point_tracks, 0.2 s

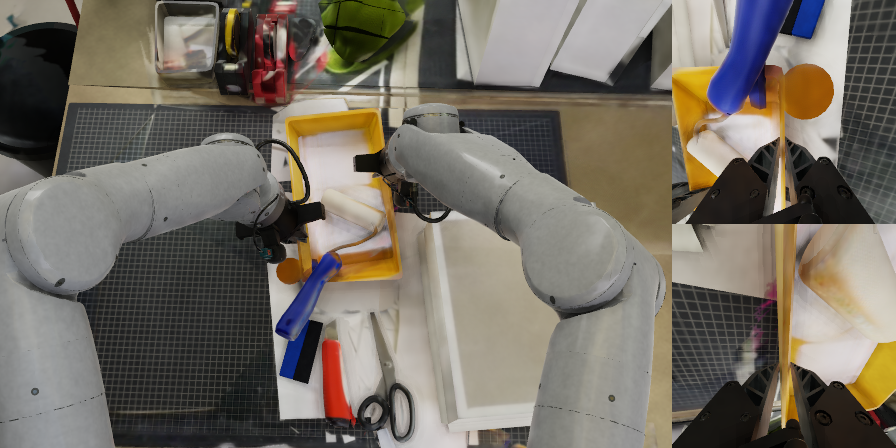R 81 -93 1122, -21 5 98, -98 4 -21, 12. L -56 21 1076, 35 34 87, -93 23 29, 5. Camera 1051, 0 -36 -93
0: (405.4, 159.3, 1.005)
1: (392.6, 169.3, 1.125)
2: (374.5, 169.7, 1.118)
10: (269.5, 210.7, 0.971)
11: (294.9, 238.3, 1.080)
12: (308.8, 235.0, 1.073)

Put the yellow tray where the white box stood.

0: (406.2, 155.4, 0.993)
1: (389.7, 166.0, 1.112)
2: (378.3, 166.3, 1.108)
10: (268.5, 206.9, 0.960)
11: (295.1, 234.8, 1.068)
12: (306.5, 232.1, 1.062)
